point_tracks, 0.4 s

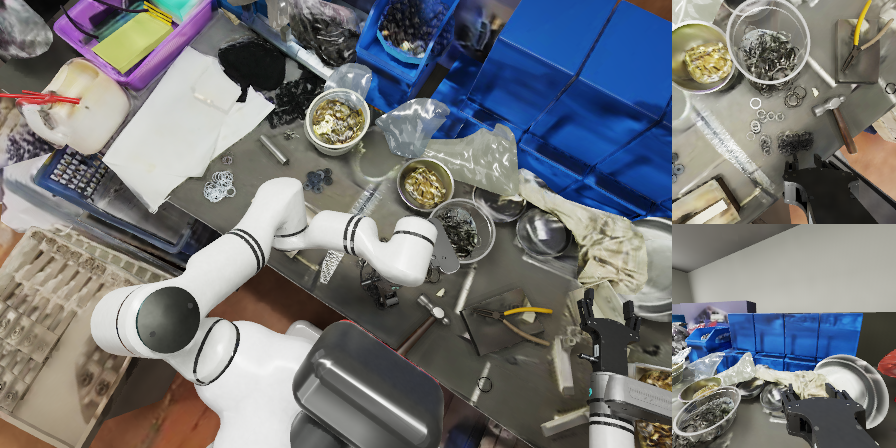R 491 143 728, 32 -81 50, 95 30 -11, 64. L 95 137 848, -2 33 94, 32 89 -31, 36. Camera 933, 0 -27 -96
0: (610.0, 369.1, 0.668)
1: (584.9, 295.9, 0.732)
2: (632.6, 311.1, 0.723)
10: (389.8, 277.2, 0.735)
11: (386.3, 302.1, 0.839)
12: (376.6, 276.7, 0.856)

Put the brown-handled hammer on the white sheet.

10: (437.8, 315.4, 0.727)
11: (432.5, 334.6, 0.832)
12: (413.4, 313.2, 0.846)
